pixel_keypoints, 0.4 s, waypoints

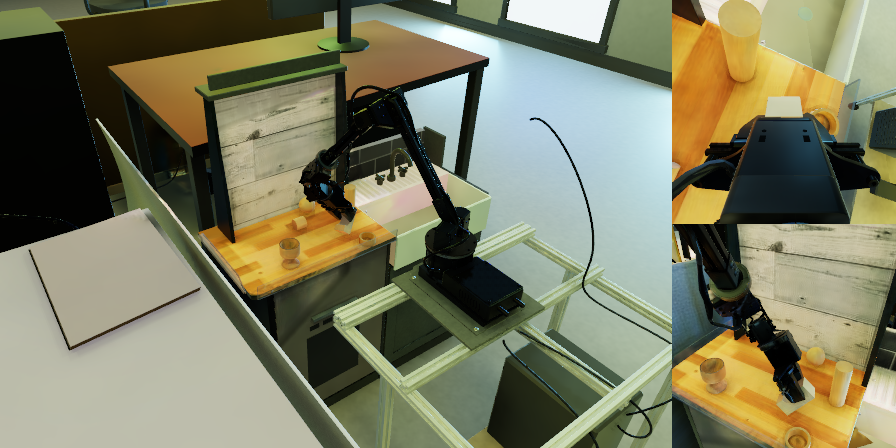R 21 -23 1288, 49 48 73, 78 13 -61, 28. Camera 766, 0 -83 -56

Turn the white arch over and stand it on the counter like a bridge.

R472459494504482485510484496
